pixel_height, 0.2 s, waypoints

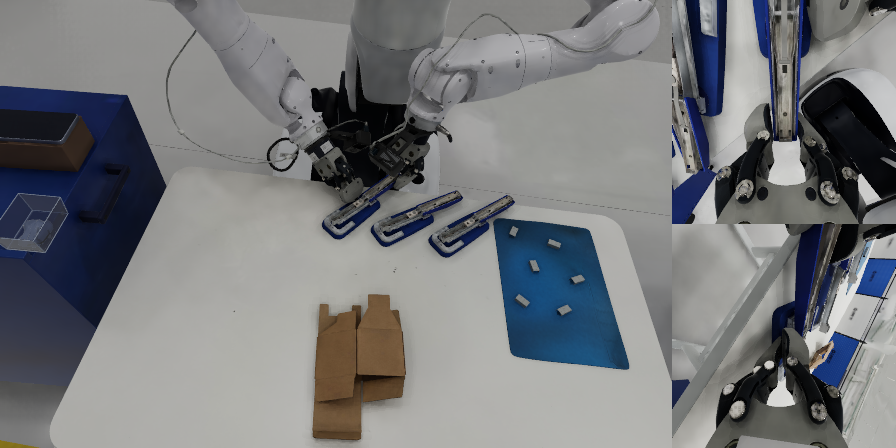R 56 712 593, 59 61 -53, 45 -79 -41, 0. L 152 715 645, -25 94 -23, -67 0 74, 26. Camera 729, 2 81 59, 100 -3 0

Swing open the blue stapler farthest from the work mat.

R351197009502500502500 L395181014499500500512
